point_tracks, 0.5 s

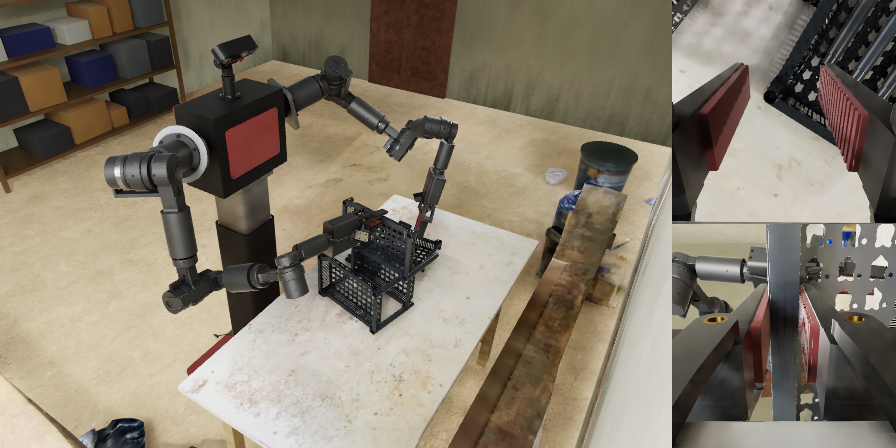R 130 -23 1484, 69 -30 66, -8 87 49, 15. L 280 25 1750, -21 87 45, 1 -45 89, 43. Camera 1165, 0 -83 -56
0: (353.3, 228.8, 1.405)
1: (382.2, 210.7, 1.476)
2: (380.7, 221.3, 1.492)
10: (429.3, 199.7, 1.696)
11: (417.8, 227.1, 1.778)
12: (420.3, 235.8, 1.722)

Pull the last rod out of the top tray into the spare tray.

0: (353.4, 229.2, 1.404)
1: (382.1, 213.5, 1.477)
2: (381.3, 219.6, 1.487)
10: (439.6, 197.9, 1.593)
11: (429.9, 233.9, 1.643)
12: (444.9, 238.0, 1.592)
